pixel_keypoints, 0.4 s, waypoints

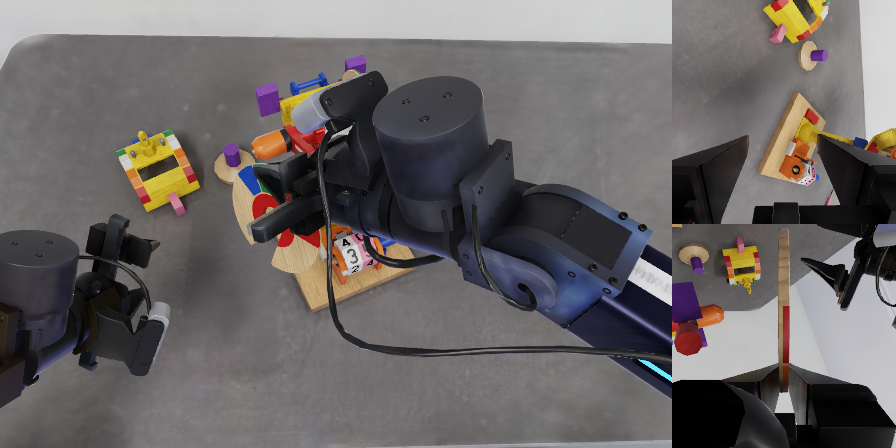R -60 -45 440, -77 -23 59, -63 42 -66, 5. L -218 51 574, 21 -25 94, 33 -89 -31, 58. Camera 700, 2 -51 -86

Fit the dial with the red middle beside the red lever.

R527311433451262471431271488 L197625468273500472281604475
